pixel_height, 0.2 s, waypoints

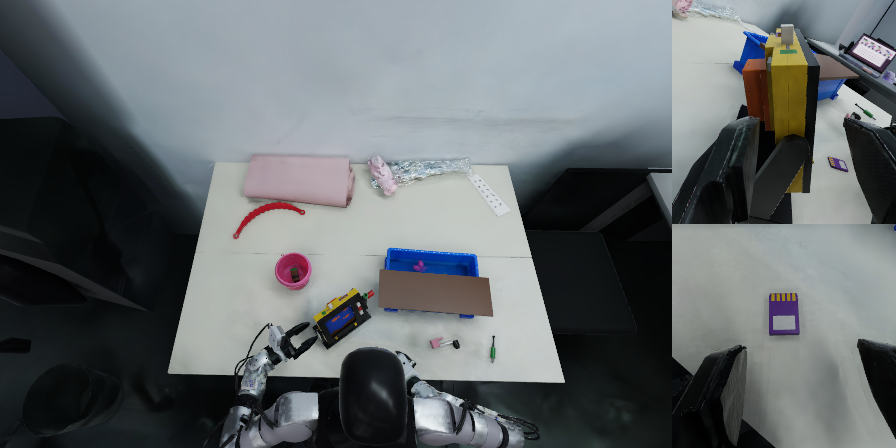R 150 1113 120, -46 64 62, 79 -2 61, 64. L -85 1020 191, 82 1 57, 52 -42 -74, 49. Camera 1146, -1 88 47, 100 1 0

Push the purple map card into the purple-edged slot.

R388364033498499501501 L310331128500499500501
